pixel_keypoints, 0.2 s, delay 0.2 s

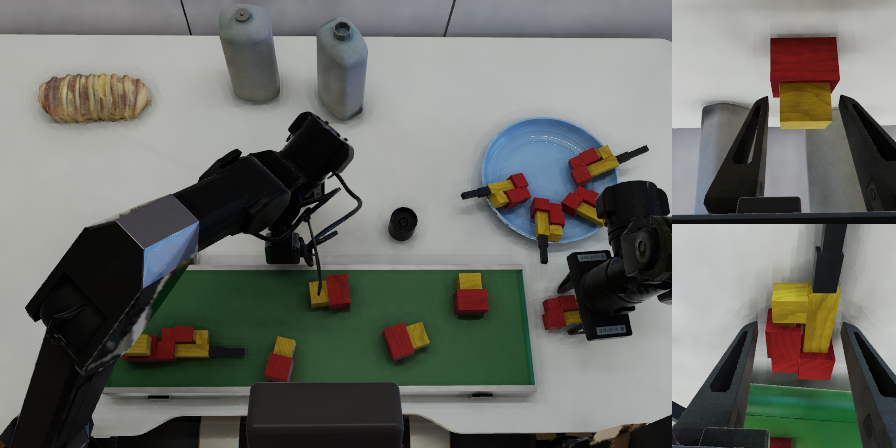R 309 112 868, -14 36 92, 12 93 -35, 52. L -70 -72 902, -2 -25 97, -100 0 -2, 46. Camera 865, 2 -35 -94

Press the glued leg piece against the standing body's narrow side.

R801582453738574459756657464 L441454466421429471474428471
